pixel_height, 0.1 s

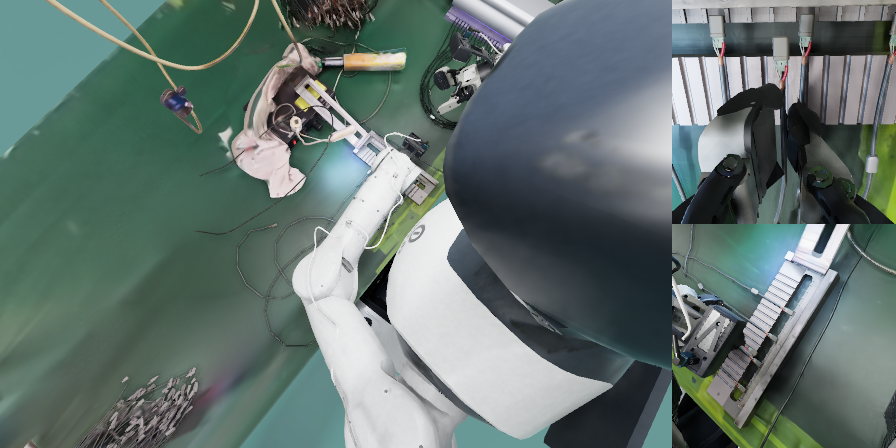R 258 716 466, -83 55 -13, 10 38 92, 120. L 189 901 302, 21 95 25, 76 0 -65, 2. Camera 940, -1 99 17, 100 1 0

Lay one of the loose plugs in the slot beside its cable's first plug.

R434097224500500500500 L397178034500500500498
